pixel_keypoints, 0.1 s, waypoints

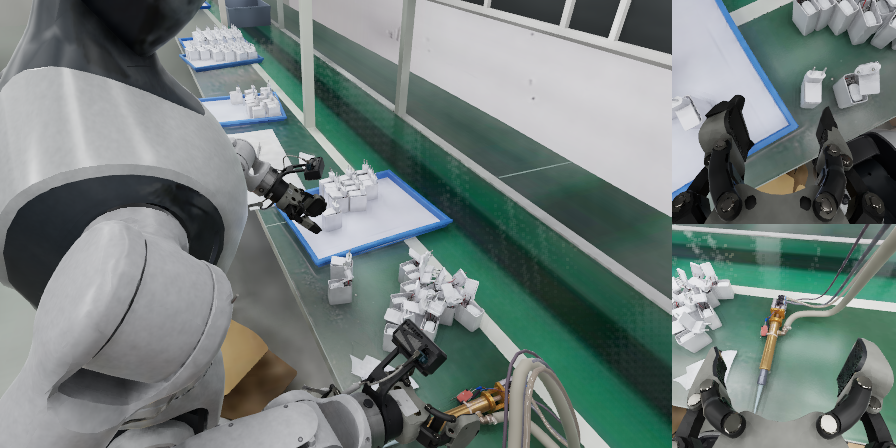R 162 248 655, 82 -3 57, 51 47 -72, 121. L -41 -9 1107, 78 55 31, -8 57 -82, 69. Camera 768, 0 -82 -57

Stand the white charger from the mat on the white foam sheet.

L449480481488534487490509474
